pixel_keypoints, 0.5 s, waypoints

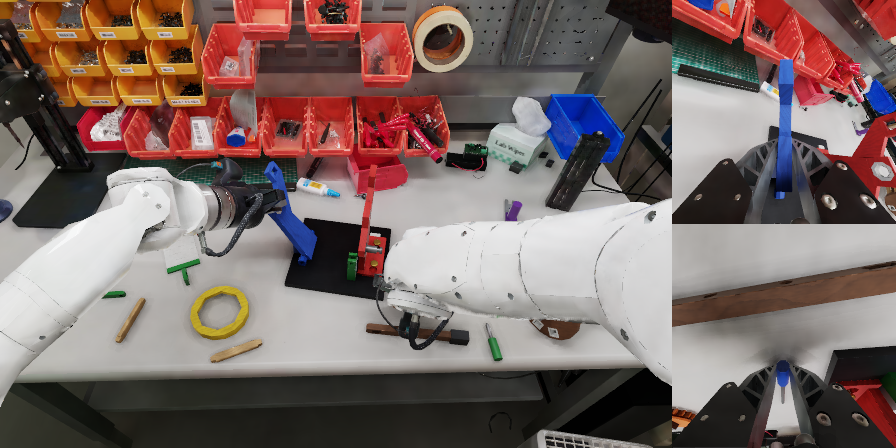R 148 130 769, 13 27 96, -96 -20 18, 14. L -109 -34 778, 49 -7 87, 84 -25 -49, 12. Camera 672, 0 -67 -74

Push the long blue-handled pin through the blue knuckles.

R584578452584594461573590458 L401478500448472504440476496
